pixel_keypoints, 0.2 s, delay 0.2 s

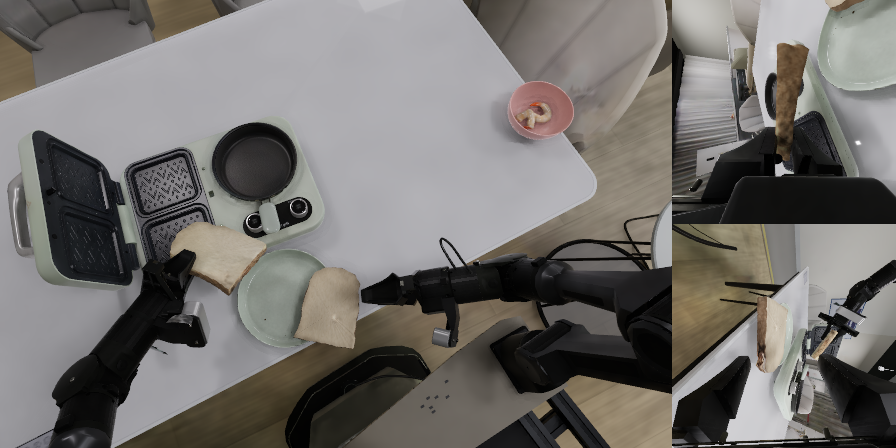R 70 124 683, -91 21 34, -39 -25 -89, 83. L -233 62 633, 31 -65 70, -15 69 71, 13. Camera 775, 0 -30 -95

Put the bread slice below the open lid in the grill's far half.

L295594487331513492327493498
